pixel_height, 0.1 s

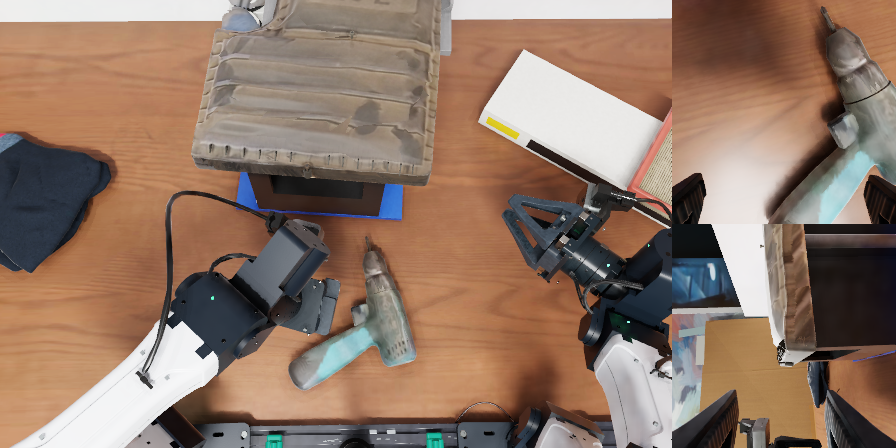R 238 688 275, -73 9 68, 6 100 -7, 42. L -42 752 184, 25 91 34, 94 -16 -29, 78. Camera 898, 1 94 35, 100 -1 0

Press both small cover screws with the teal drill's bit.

R515211210500500500501 L322308131491540521500
